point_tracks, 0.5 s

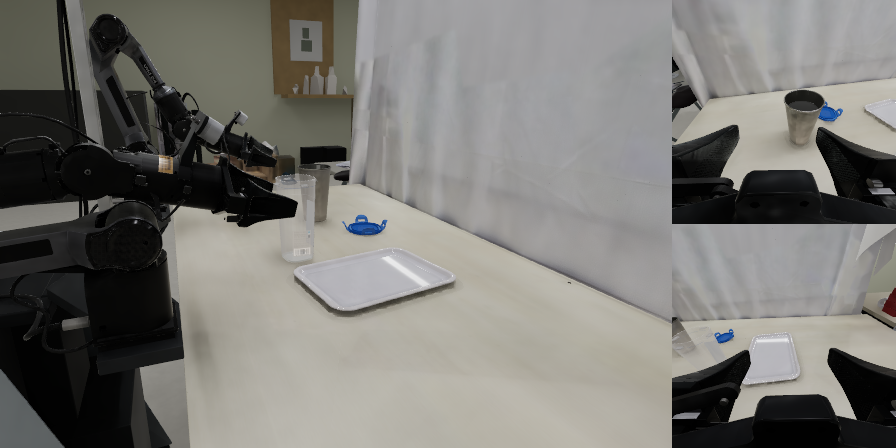R -85 -38 566, 87 11 47, 42 31 -85, 99. L -179 -180 1109, 90 27 35, 23 38 -89, 99. Camera 323, 0 -96 -29
0: (181.6, 182.5, 0.509)
1: (262.0, 186.4, 0.617)
2: (287.7, 208.6, 0.515)
10: (224.8, 141.6, 1.067)
11: (271.2, 162.4, 1.055)
12: (267.3, 151.8, 1.162)

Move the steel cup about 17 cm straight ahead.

10: (230.6, 154.1, 1.062)
11: (276.1, 174.3, 1.039)
12: (274.4, 165.4, 1.150)
